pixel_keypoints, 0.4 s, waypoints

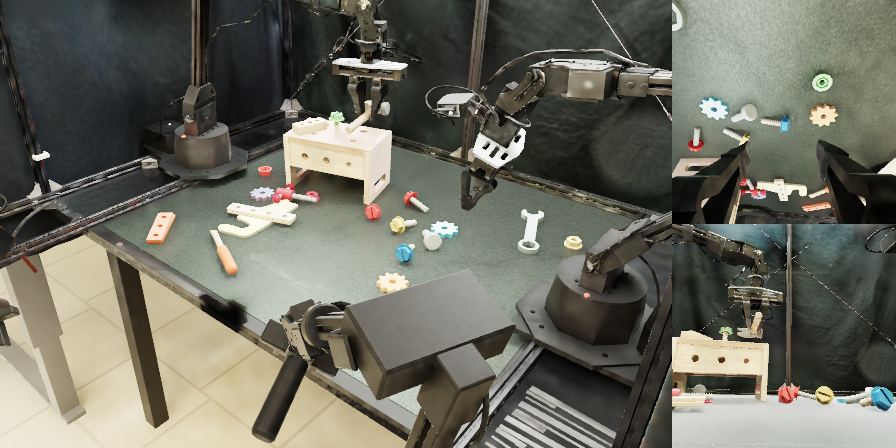R 221 -46 958, -30 71 64, -49 46 -74, 57. L 65 -229 1248, 4 87 49, -90 -18 40, 15. Camera 604, -1 -87 -50

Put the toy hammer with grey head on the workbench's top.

R672368500643442502628474498 L529280516524363513534364518
